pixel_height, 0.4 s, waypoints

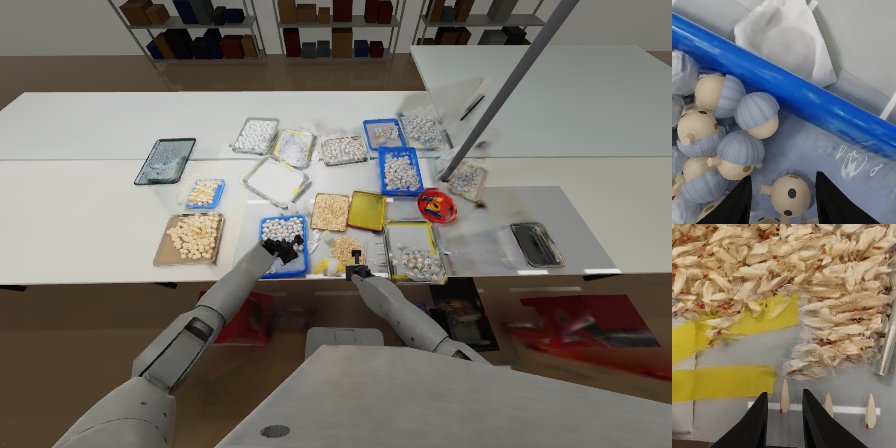R 88 968 261, -7 93 37, 100 6 4, 21. L -208 953 345, 34 91 22, 55 -1 -83, 38. Base. Head 0 62. Camera 983, 0 88 48, 100 0 0

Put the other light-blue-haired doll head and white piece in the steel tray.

R354271013500500500496 L295254030500500500495 B500500500
